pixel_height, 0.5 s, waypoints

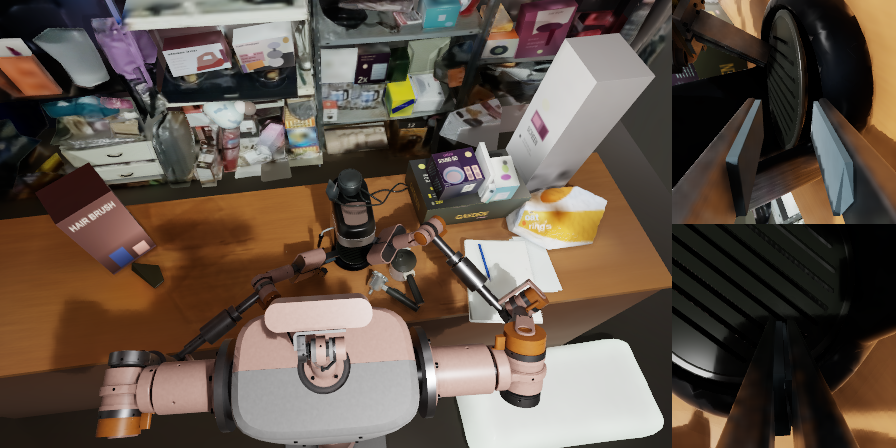R 90 1264 665, -51 81 29, 50 0 87, 0. L -27 1240 626, 76 41 50, -42 90 -10, 25. Camera 1301, -1 85 52, 100 1 0

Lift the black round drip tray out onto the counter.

R367250035500499500500 L336253049502501501498
